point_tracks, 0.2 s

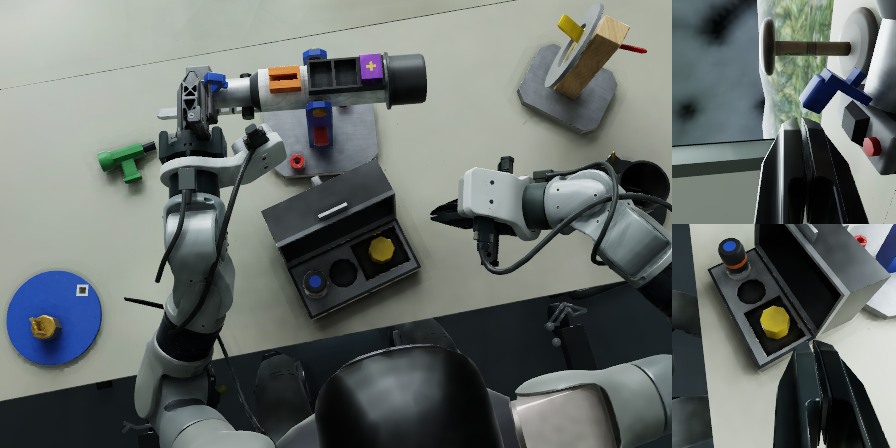R 117 -7 843, -78 6 62, 8 -98 21, 0. L -143 -145 764, -7 -93 35, 2 35 94, 0. Camera 933, 0 -20 -98
0: (541.9, 209.2, 0.769)
1: (439.7, 226.0, 0.841)
2: (440.6, 208.7, 0.845)
10: (197.0, 189.9, 0.722)
11: (197.9, 86.9, 0.773)
12: (194.0, 76.5, 0.755)

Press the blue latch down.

0: (541.8, 209.2, 0.769)
1: (439.7, 226.1, 0.841)
2: (440.6, 208.8, 0.845)
10: (218.3, 189.3, 0.724)
11: (217.4, 86.8, 0.776)
12: (214.3, 76.4, 0.757)
